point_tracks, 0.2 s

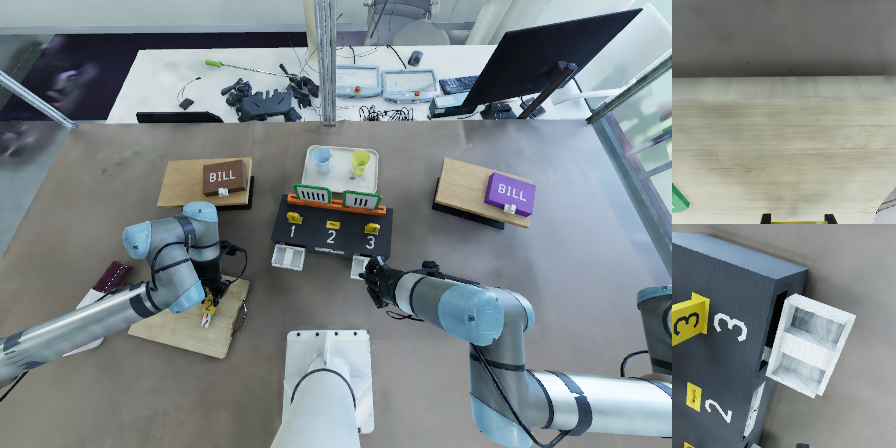R 75 137 592, -39 3 92, 11 99 2, 0. L -401 245 710, -14 90 41, 98 20 -9, 38. Camera 802, -1 -35 -94
0: (392.2, 285.7, 0.482)
1: (363.6, 271.6, 0.592)
2: (364.4, 279.2, 0.593)
10: (206.9, 270.0, 0.662)
11: (218.9, 302.8, 0.708)
12: (201.9, 298.7, 0.713)

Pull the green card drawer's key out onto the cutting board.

0: (392.1, 285.7, 0.482)
1: (363.5, 271.6, 0.592)
2: (364.3, 279.1, 0.593)
10: (207.5, 270.8, 0.666)
11: (213.5, 302.1, 0.713)
12: (207.7, 300.7, 0.715)
